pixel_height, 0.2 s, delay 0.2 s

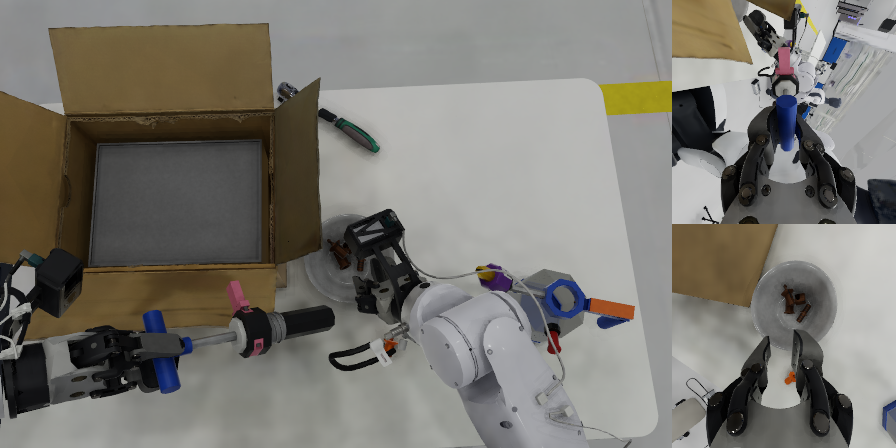R 43 869 139, -44 80 41, 86 26 44, 26. L -162 610 28, 86 45 22, 35 -86 37, 19. Camera 970, 0 97 25, 100 0 0

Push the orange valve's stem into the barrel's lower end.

R400321154490503512501 L171350361500500500481
